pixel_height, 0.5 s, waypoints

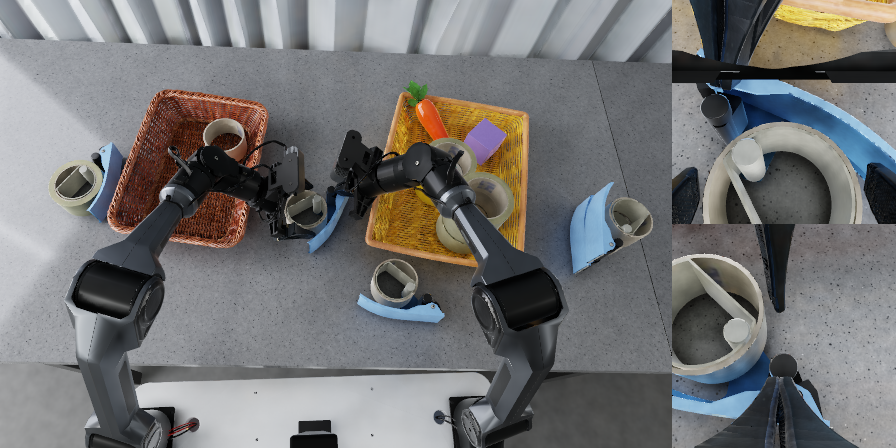R 43 801 424, -58 79 19, 29 -1 96, 0. L -25 818 388, 72 69 4, 5 0 -100, 96. Camera 868, 4 92 40, 100 -4 0

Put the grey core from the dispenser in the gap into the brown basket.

R341192062497499499500 L306210050500501500477
